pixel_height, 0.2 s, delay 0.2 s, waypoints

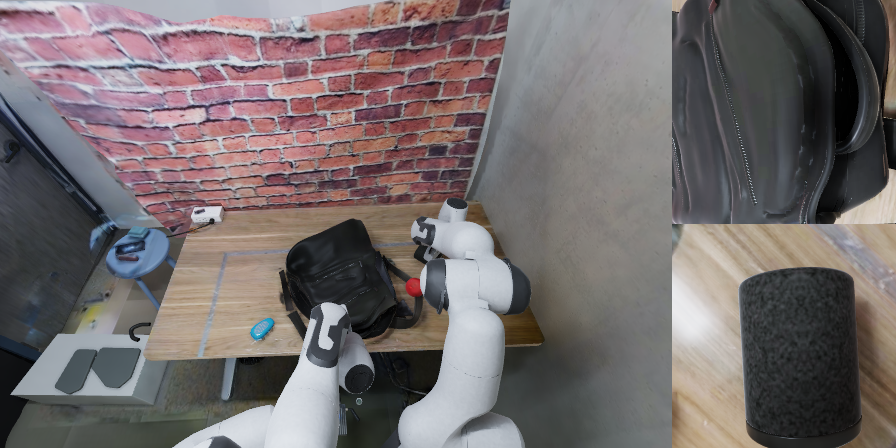R 386 1044 727, 0 100 0, 69 0 72, 78. L -5 968 372, -12 73 67, 17 68 -72, 64. Camera 1165, -2 76 65, 100 3 0

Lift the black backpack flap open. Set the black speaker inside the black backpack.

R439250114499499501500 L347332192501504503503
